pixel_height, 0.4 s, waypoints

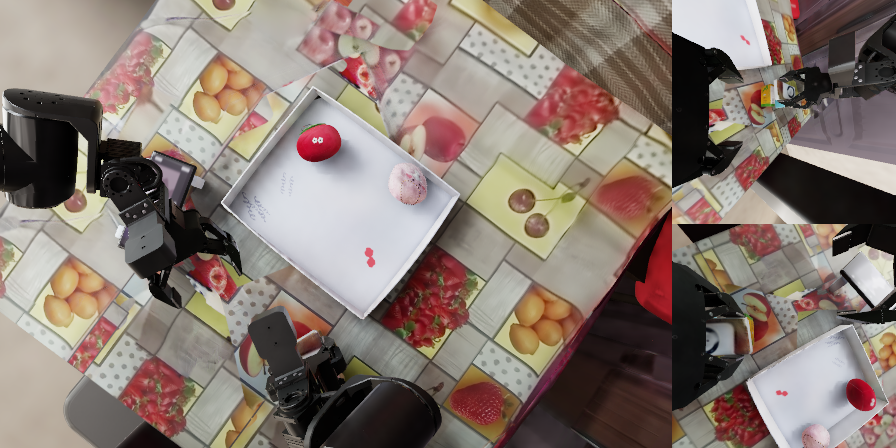R -45 846 -175, -8 98 20, 92 0 40, 60. L -177 810 -74, 39 56 -73, -88 0 -47, 89. Camera 937, 0 100 2, 100 0 0

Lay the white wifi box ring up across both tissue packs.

R302360079500495500485 L211288127500500500501
